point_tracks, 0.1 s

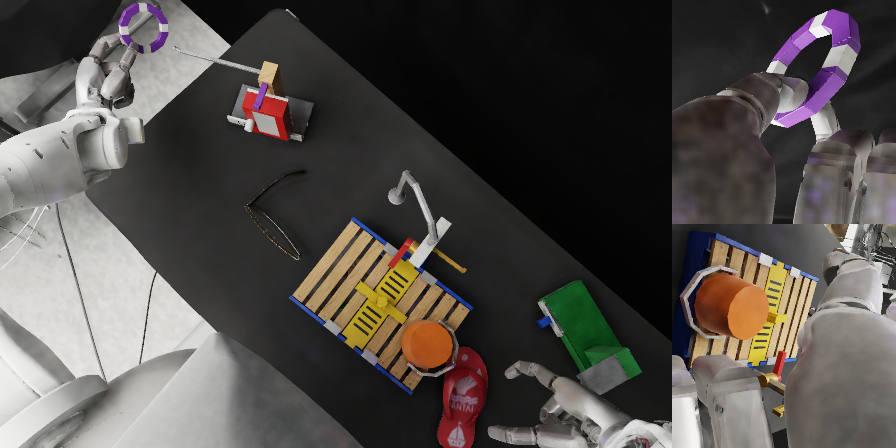R 246 269 716, -70 35 63, -46 46 -76, 94, tips -57 -47 198, -57 -158 195, -19 -80 96, 0 -82 92, 20 -87 81. L -379 -338 931, 68 -72 16, -65 -49 59, 8, tips -38 92 190, -37 106 191, -17 78 100, 1 80 93, 21 83 84. Camera 998, 0 -21 -98
0: (594.3, 401.8, 0.640)
1: (516.0, 384.3, 0.759)
2: (500.2, 443.8, 0.672)
3: (-0.057, -0.047, 0.198)
4: (-0.057, -0.158, 0.195)
5: (-0.019, -0.080, 0.096)
6: (0.000, -0.082, 0.092)
7: (0.020, -0.087, 0.081)
10: (82.7, 85.5, 0.912)
11: (128.8, 40.0, 0.939)
12: (134.9, 44.2, 0.923)
13: (-0.038, 0.092, 0.190)
14: (-0.037, 0.106, 0.191)
15: (-0.017, 0.078, 0.100)
16: (0.001, 0.080, 0.093)
17: (0.021, 0.083, 0.084)

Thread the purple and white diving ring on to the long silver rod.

0: (594.3, 401.8, 0.640)
1: (516.1, 384.4, 0.759)
2: (500.3, 444.0, 0.673)
10: (85.6, 91.3, 0.912)
11: (131.3, 45.3, 0.937)
12: (136.2, 48.6, 0.926)
